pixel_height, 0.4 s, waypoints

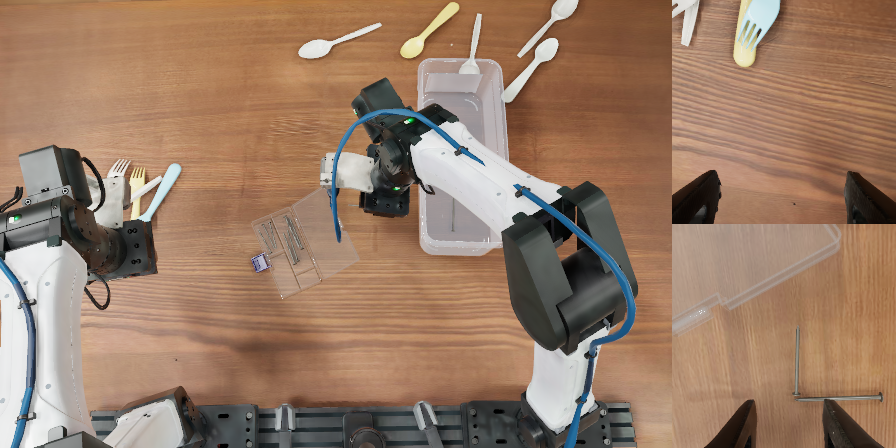R 51 845 309, -23 97 1, 6 0 100, 32. L -288 755 190, -3 99 15, 99 0 17, 60. Camera 901, -1 95 30, 100 1 0

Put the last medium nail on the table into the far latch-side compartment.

R366199046499502503501 L129258146500500500501
